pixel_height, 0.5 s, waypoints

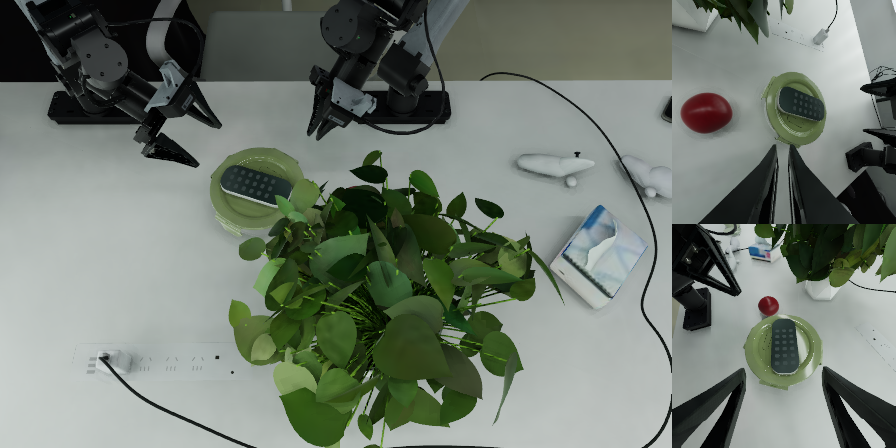R -211 662 491, 77 58 -27, -34 0 -94, 79. L -28 677 524, -50 71 -50, -85 -50 14, 14. Camera 834, 1 89 46, 100 -1 0

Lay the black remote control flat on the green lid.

R203141171500500500501 L317131157500499500566
